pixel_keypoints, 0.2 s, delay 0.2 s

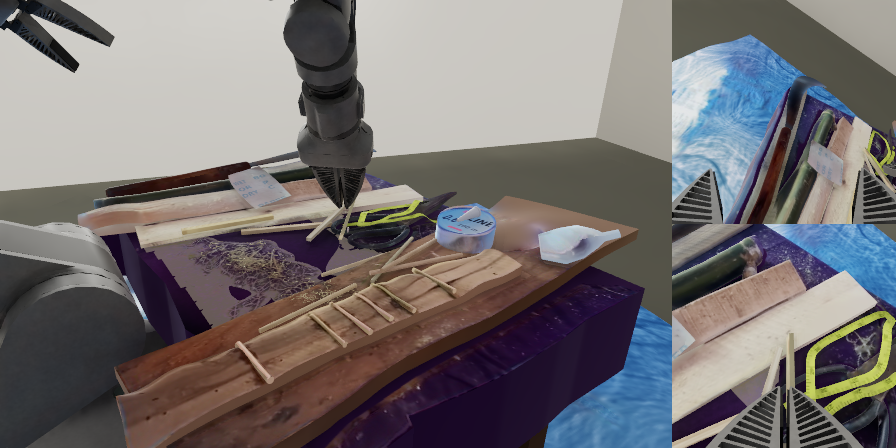R 12 -40 856, 8 55 83, 99 8 -15, 4. L -401 -278 872, 65 42 64, 73 -11 -67, 119. Camera 348, 0 -92 -40

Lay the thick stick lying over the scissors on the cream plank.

R504389494501465494520466493
